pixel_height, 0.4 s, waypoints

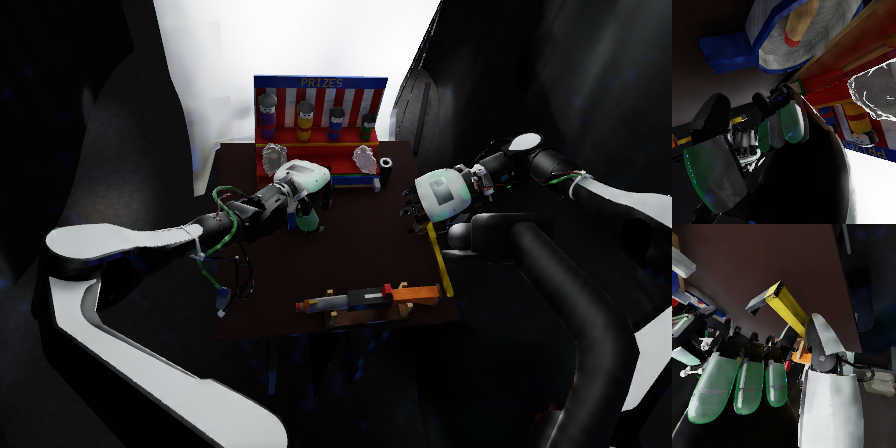R 296 747 495, 12 84 -53, 98 -1 21, 14, tips 46 91 66, 47 53 70, 21 76 6, 35 73 -11, 48 72 -25. L 73 764 519, 73 67 -15, 28 -9 95, 32, tips 31 -99 73, 31 -41 76, 20 -73 13, 36 -71 1, 49 -73 -16. Camera 800, 11 83 55, 99 -13 0

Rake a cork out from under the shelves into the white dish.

R438220068479516495486i500500500l500500500 L327221075539541509499t500500500i500500500
